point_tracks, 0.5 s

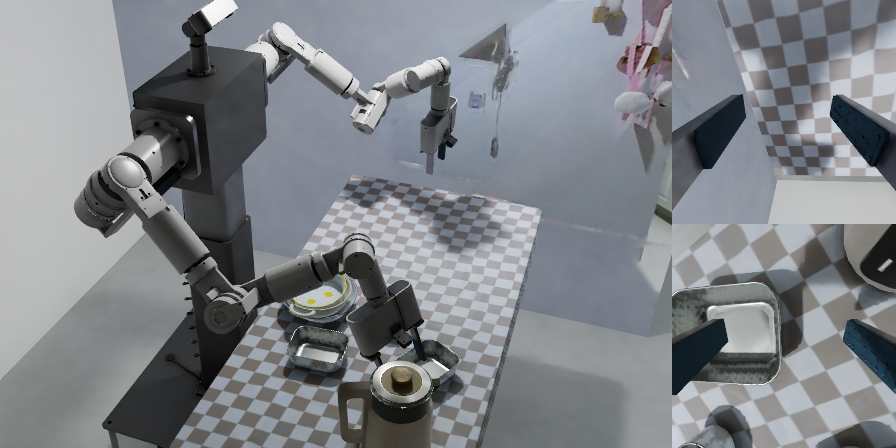R 149 313 1683, 33 86 39, -76 49 -43, 94. L 289 -179 2243, 4 73 69, -51 60 -61, 69. Camera 1280, 0 -83 -56
0: (387.5, 323.2, 1.636)
1: (423.2, 353.3, 1.707)
2: (385.3, 383.1, 1.658)
10: (437.9, 128.8, 2.160)
11: (429.0, 171.0, 2.216)
12: (442.4, 153.8, 2.270)

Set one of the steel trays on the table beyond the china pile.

0: (392.0, 331.6, 1.649)
1: (417.7, 367.7, 1.709)
2: (400.9, 382.5, 1.684)
10: (437.9, 128.8, 2.160)
11: (428.9, 171.1, 2.215)
12: (442.5, 153.8, 2.270)
